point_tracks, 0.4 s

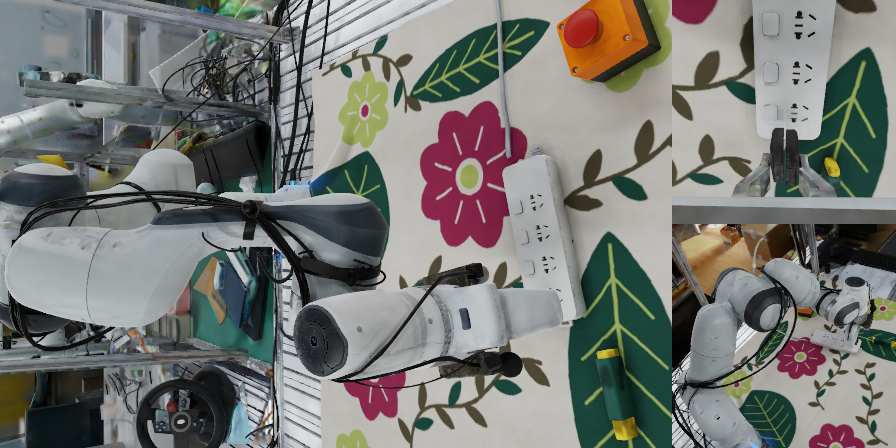R 252 112 728, 82 0 57, 55 -26 -80, 0. Camera 673, -83 0 -56
0: (468.1, 320.3, 0.660)
1: (526.9, 312.4, 0.736)
2: (539.8, 310.3, 0.720)

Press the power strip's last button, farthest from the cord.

0: (458.4, 309.2, 0.676)
1: (517.1, 302.3, 0.752)
2: (529.5, 300.1, 0.736)
